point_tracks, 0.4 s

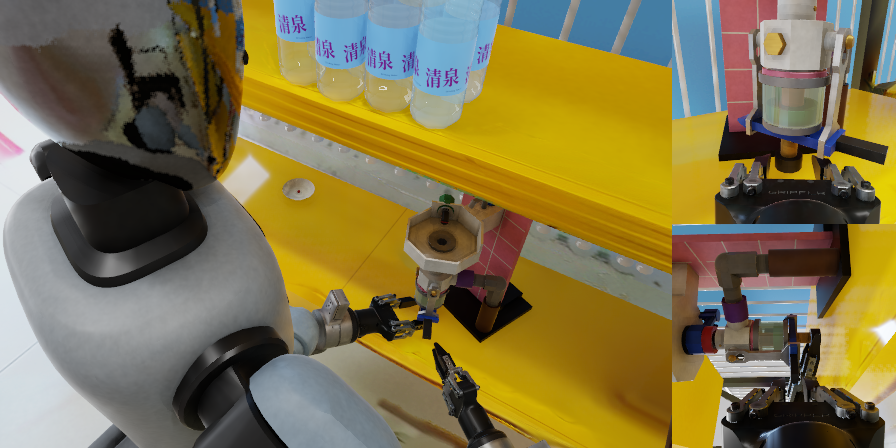R 188 235 967, -32 -68 66, -2 70 71, 19. L 185 179 1074, 90 -7 44, 37 66 -65, 46. Camera 924, 0 -70 -71
0: (468.4, 409.6, 0.888)
1: (438.8, 344.8, 0.953)
2: (435.5, 355.9, 0.981)
10: (375.6, 319.7, 1.021)
11: (433.6, 323.2, 1.052)
12: (418.1, 298.5, 1.095)

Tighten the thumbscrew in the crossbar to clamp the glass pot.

0: (468.3, 409.7, 0.888)
1: (438.7, 344.8, 0.953)
2: (435.4, 356.0, 0.982)
10: (371.4, 309.6, 1.038)
11: (430.2, 322.1, 1.055)
12: (419.4, 295.7, 1.101)
